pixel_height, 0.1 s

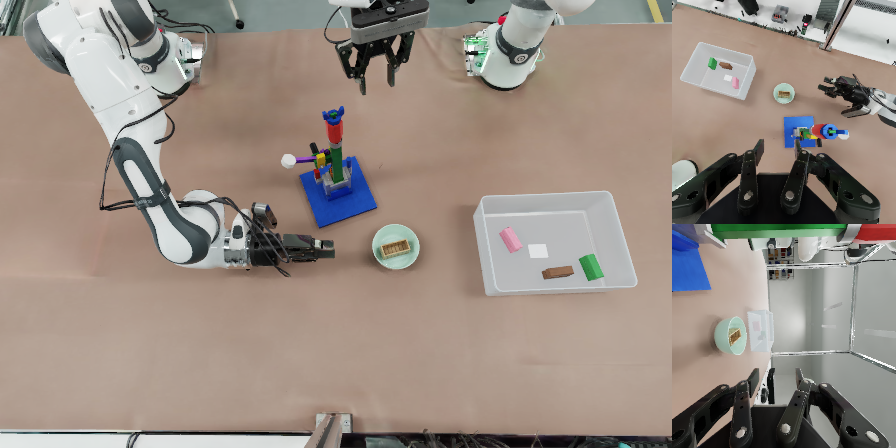R -43 843 252, 100 -2 -3, -2 -100 0, 58. L 53 626 517, 8 95 -30, -94 -2 -33, 50. Camera 1022, -3 94 35, 100 4 0

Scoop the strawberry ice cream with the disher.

R330250179500500500501 L354079412491497494500
